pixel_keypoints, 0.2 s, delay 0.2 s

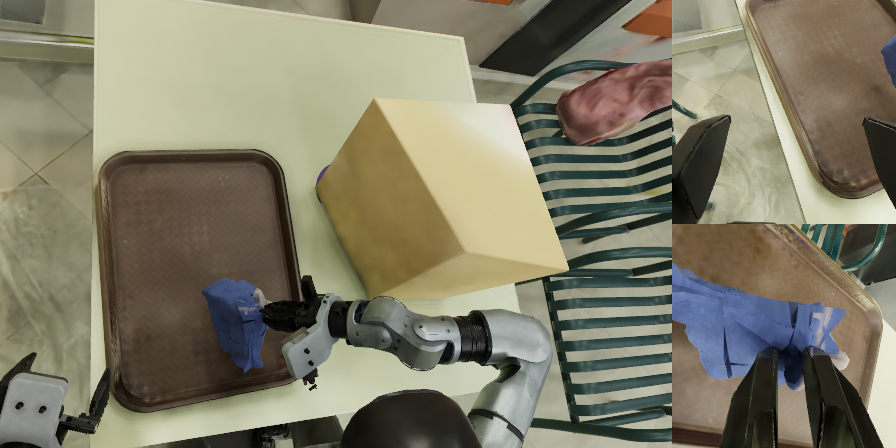R -96 127 716, -90 2 43, -22 -87 -43, 11. L -311 170 595, -1 -57 82, 93 29 21, 77. Camera 870, 35 -28 -89

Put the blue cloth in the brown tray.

R490641488418648491411632497 L189851527278721516198698524
